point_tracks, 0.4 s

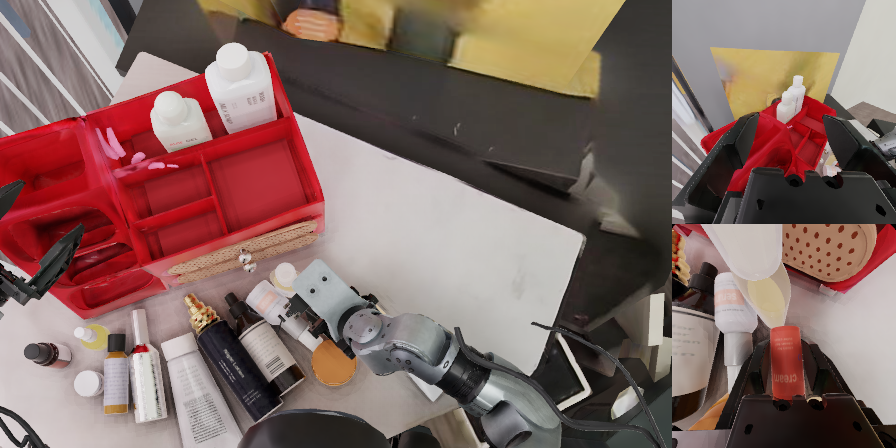R -20 100 938, -42 -20 88, 71 -67 18, 33. L -275 -11 663, 59 -76 28, 81 56 -17, 71. Camera 952, 0 -26 -97
0: (361.5, 329.1, 0.832)
1: (306.8, 312.6, 0.934)
2: (335.0, 285.4, 0.943)
10: (-48.3, 312.9, 0.628)
11: (81.7, 239.4, 0.655)
12: (11.2, 185.9, 0.670)

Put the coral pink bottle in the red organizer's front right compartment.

0: (371.7, 326.1, 0.793)
1: (320.3, 299.3, 0.895)
2: (331.3, 288.3, 0.899)
10: (-48.1, 312.9, 0.628)
11: (82.1, 239.6, 0.655)
12: (11.3, 185.7, 0.670)
